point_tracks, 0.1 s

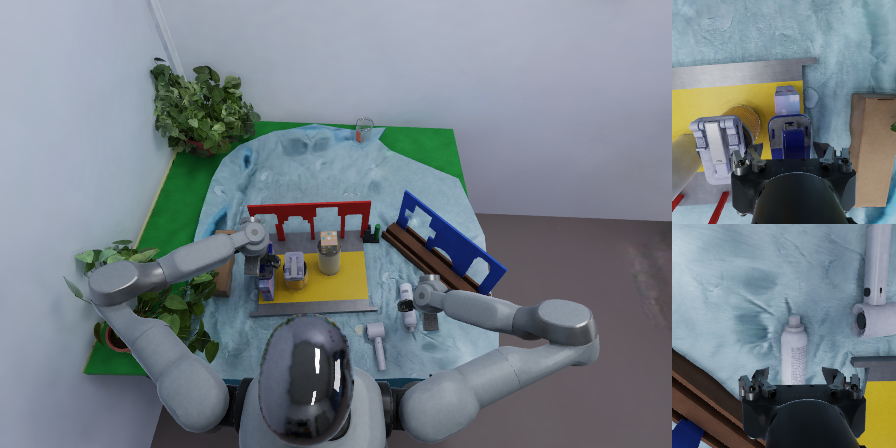R 265 293 1390, -2 32 95, -100 3 -3, 77. L -245 154 1393, -1 39 92, -100 -1 0, 74. Camera 1397, 1 -55 -84
0: (419.8, 304.1, 1.276)
1: (426.0, 307.9, 1.391)
2: (398.4, 309.0, 1.388)
10: (259.7, 257.3, 1.282)
11: (252.2, 268.0, 1.393)
12: (279.0, 268.2, 1.393)

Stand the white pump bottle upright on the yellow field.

0: (419.8, 304.1, 1.276)
1: (426.1, 307.9, 1.391)
2: (398.2, 309.0, 1.388)
10: (259.3, 257.4, 1.279)
11: (251.7, 268.5, 1.389)
12: (278.8, 268.6, 1.389)
